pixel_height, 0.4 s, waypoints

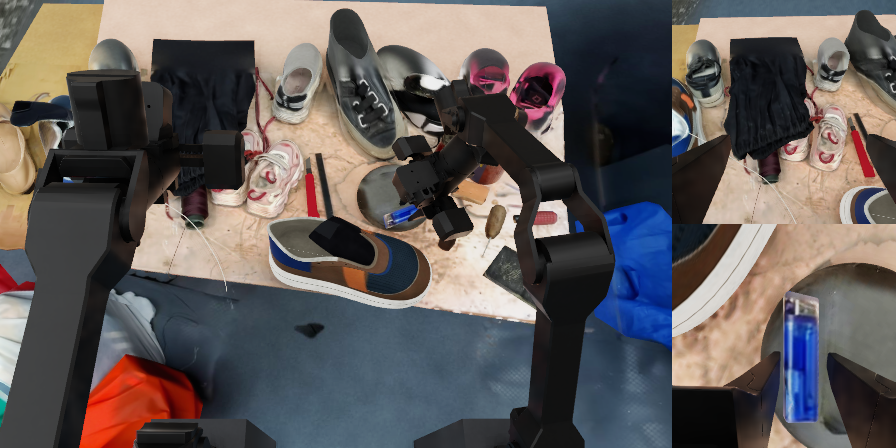R 140 775 418, -39 91 -10, -38 -6 92, 29. L -186 514 366, 0 64 77, 100 2 -1, 85. Camera 803, 2 89 45, 100 -2 0

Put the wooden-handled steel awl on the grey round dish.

R419208055520478504502 L175143289
